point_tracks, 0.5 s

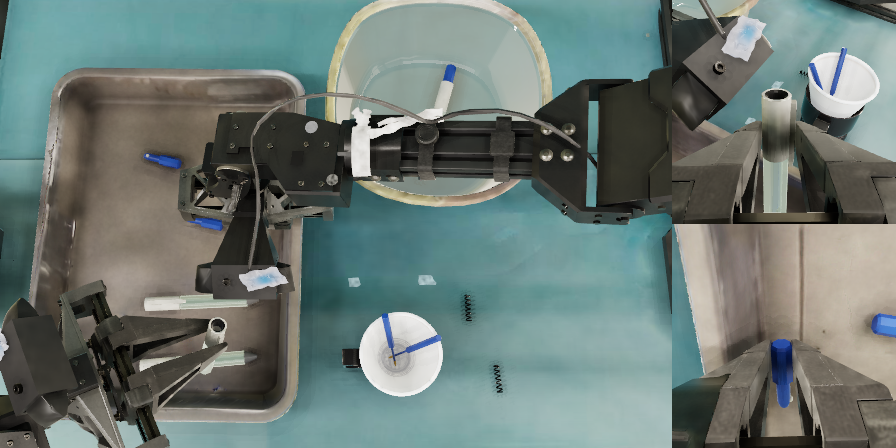R -76 -8 805, 3 27 96, -100 0 3, 10. L -110 100 631, 85 -30 43, 46 83 -33, 17. Camera 812, 0 -26 -97
0: (252.6, 181.3, 0.689)
1: (281.4, 216.5, 0.804)
2: (254.0, 216.6, 0.805)
10: (70.8, 393.8, 0.579)
11: (218.5, 357.6, 0.625)
12: (201.8, 320.7, 0.637)

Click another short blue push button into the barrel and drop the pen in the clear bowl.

0: (249.9, 174.6, 0.671)
1: (271.8, 211.4, 0.787)
2: (253.4, 211.4, 0.787)
10: (70.8, 393.8, 0.579)
11: (214.7, 349.1, 0.627)
12: (205.5, 328.9, 0.634)
